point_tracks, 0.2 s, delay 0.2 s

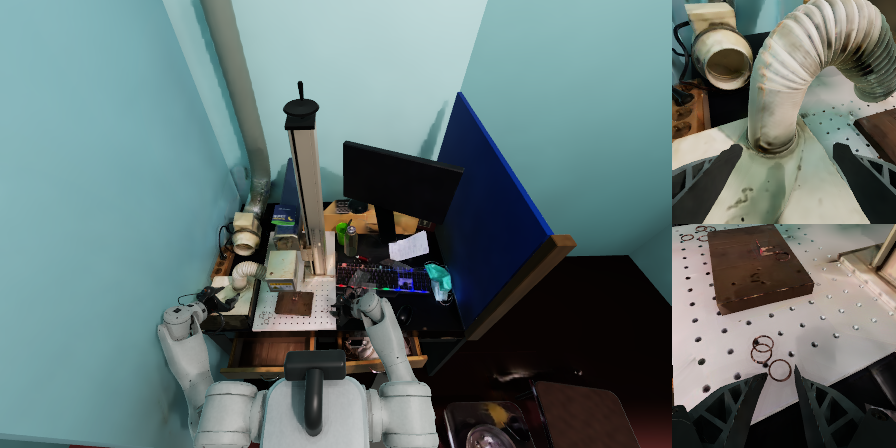R -18 369 1208, -63 25 74, 41 -70 59, 29. L -436 277 1147, 32 -19 93, 92 27 -27, 82. Camera 1163, -2 -66 -76
0: (350.1, 308.4, 1.119)
1: (329.3, 314.1, 1.194)
2: (334.1, 304.2, 1.222)
10: (208.1, 304.9, 1.036)
11: (240.3, 295.7, 1.133)
12: (219.8, 287.3, 1.160)

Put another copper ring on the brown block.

0: (350.1, 308.6, 1.121)
1: (330.1, 312.7, 1.200)
2: (333.3, 306.0, 1.219)
